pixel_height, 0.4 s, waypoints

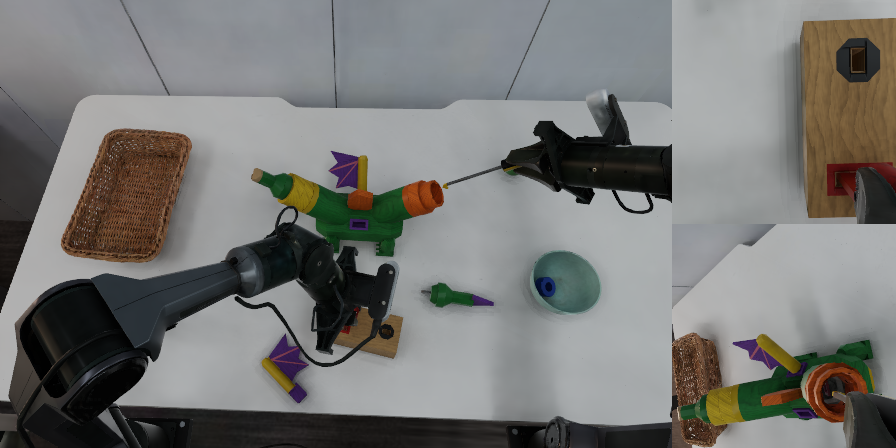R 264 591 394, -59 63 50, 62 75 -22, 19. L 8 737 201, 29 95 -8, -25 0 -97, 17. Camera 855, -2 90 44, 100 3 0

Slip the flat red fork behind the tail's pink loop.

R521161264500500500481 L352312126500500500483
